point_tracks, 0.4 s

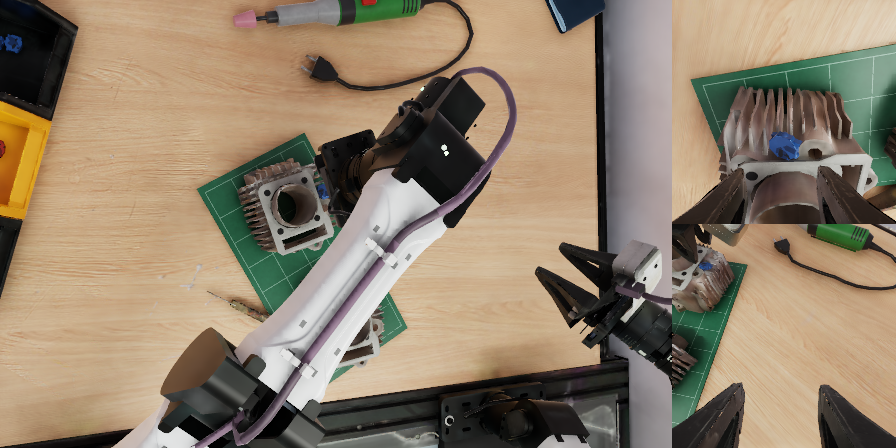R 270 49 619, -67 -59 45, 72 -64 25, 41. L -1 -45 637, -34 3 94, 33 94 9, 37. Camera 714, 33 -1 -94
0: (650.5, 330.7, 0.565)
1: (541.3, 280.6, 0.611)
2: (572.3, 247.3, 0.626)
10: (374.4, 176.9, 0.524)
11: (342.9, 209.4, 0.639)
12: (327.9, 166.7, 0.634)

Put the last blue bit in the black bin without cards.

0: (650.5, 330.7, 0.565)
1: (541.0, 280.9, 0.611)
2: (572.3, 247.1, 0.627)
10: (348.2, 157.2, 0.533)
11: (340.4, 206.8, 0.646)
12: (323.3, 167.7, 0.653)
